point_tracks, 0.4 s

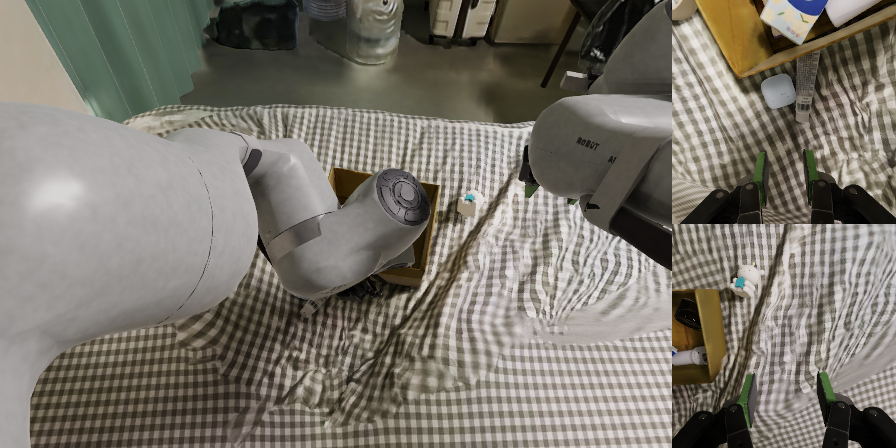R 333 -50 700, 5 37 93, 97 19 -13, 58. L -33 98 771, -30 37 88, 79 62 1, 34. Camera 834, 0 -55 -83
0: (587.1, 151.4, 0.589)
1: (525.2, 187.1, 0.705)
2: (577.1, 196.2, 0.695)
10: (338.5, 260.8, 0.665)
11: (329.4, 291.6, 0.771)
12: (304.3, 271.9, 0.771)

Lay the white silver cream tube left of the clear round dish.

0: (587.2, 151.3, 0.589)
1: (525.3, 187.1, 0.705)
2: (577.0, 196.2, 0.695)
10: (334.2, 292.4, 0.705)
11: (326.8, 316.1, 0.812)
12: (305.3, 294.9, 0.814)
